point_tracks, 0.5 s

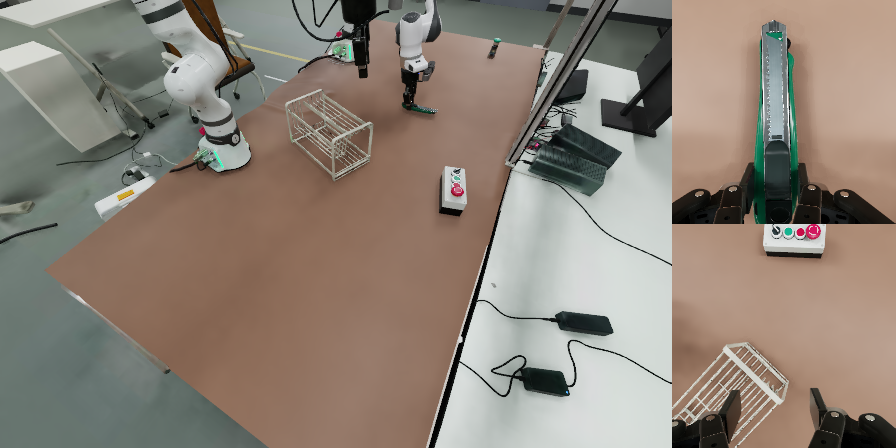R 71 -398 705, 16 54 82, -13 84 -53, 61. L 351 -562 1312, 19 65 74, -43 73 -53, 37. Camera 757, -1 -59 -80
0: (359.5, 12.8, 0.606)
1: (365.2, 59.5, 0.727)
2: (362.7, 76.9, 0.684)
10: (410.3, 79.5, 1.224)
11: (408.3, 108.7, 1.297)
12: (411.7, 102.6, 1.327)

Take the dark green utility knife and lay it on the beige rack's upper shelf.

0: (363.9, 22.0, 0.708)
1: (366.2, 56.2, 0.832)
2: (377.8, 71.4, 0.795)
10: (412.8, 55.2, 1.146)
11: (409.1, 86.5, 1.226)
12: (412.4, 85.2, 1.233)
